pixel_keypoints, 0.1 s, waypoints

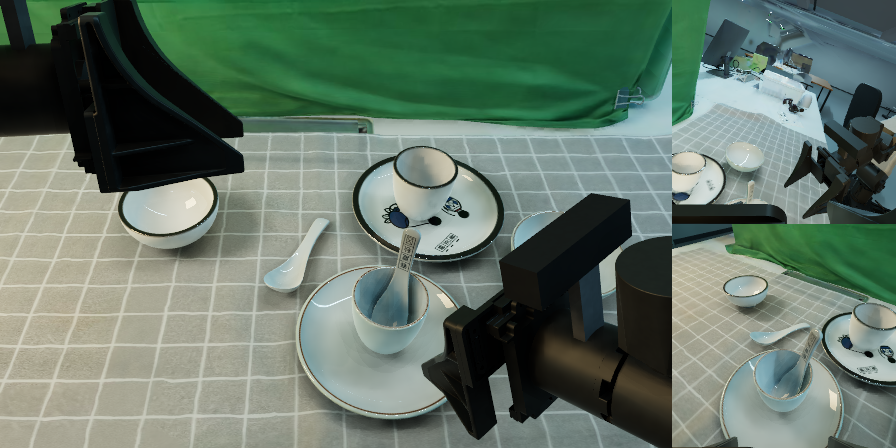R 108 104 473, -57 -20 79, 78 -45 45, 74. L -77 -55 398, 99 -8 13, 15 43 -89, 74. Camera 519, 3 -69 -73

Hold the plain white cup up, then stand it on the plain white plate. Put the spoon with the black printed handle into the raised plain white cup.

done
